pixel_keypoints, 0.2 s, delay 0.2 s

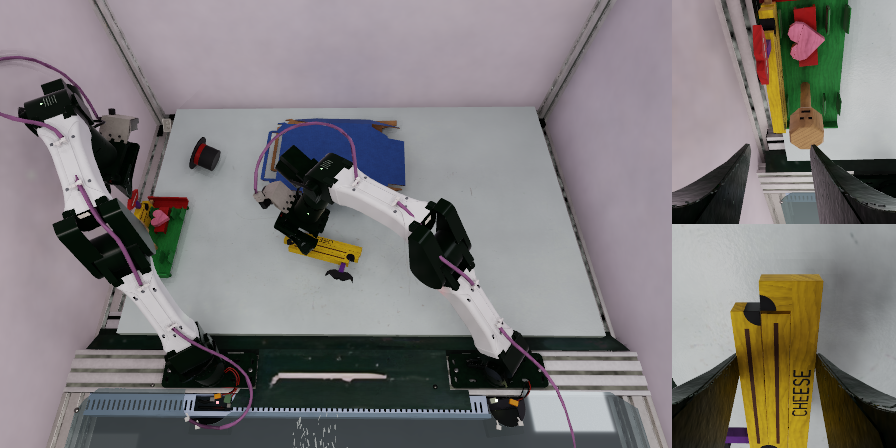R -69 39 970, -40 52 75, 27 -71 65, 55. L -475 -76 903, -1 30 95, 99 15 -3, 45. Camera 941, -3 -49 -87

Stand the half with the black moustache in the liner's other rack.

R502453460467500463475490441 L277431485323465487296441495
